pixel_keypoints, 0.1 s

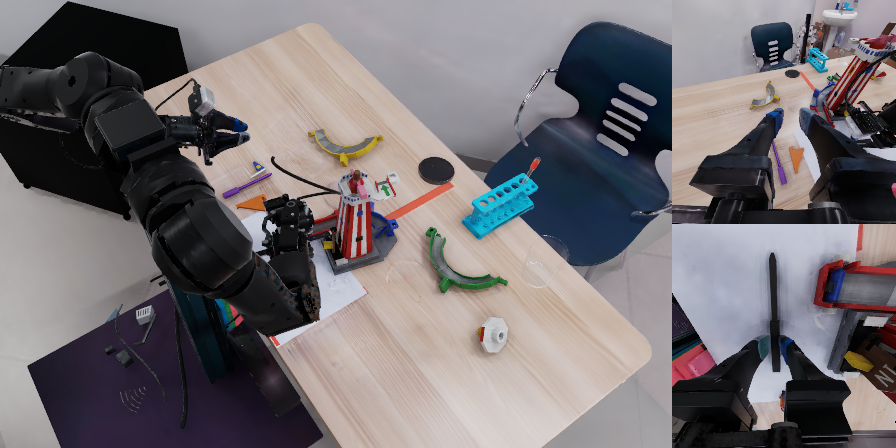R -100 76 1255, -13 41 90, 93 -27 25, 11. L -177 -180 1209, 93 -3 36, 24 80 -55, 19. Camera 1094, 1 -57 -82

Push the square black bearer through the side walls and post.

R456516492447553494457548492 L349362500412376499409352501
